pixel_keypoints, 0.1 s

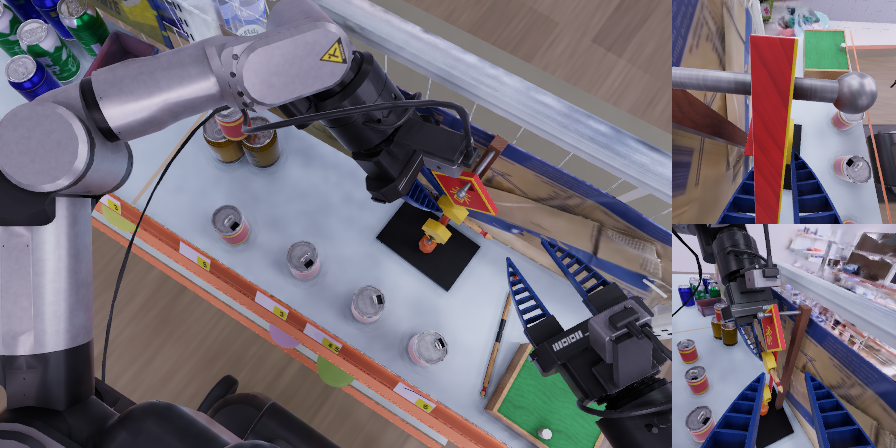R 218 41 542, -40 -76 51, 88 -48 -4, 40. L 136 -33 653, 60 55 58, -52 82 -25, 16. Camera 843, 0 -29 -96

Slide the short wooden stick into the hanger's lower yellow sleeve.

R757650545654565564696510557 L553377500595477501605451498
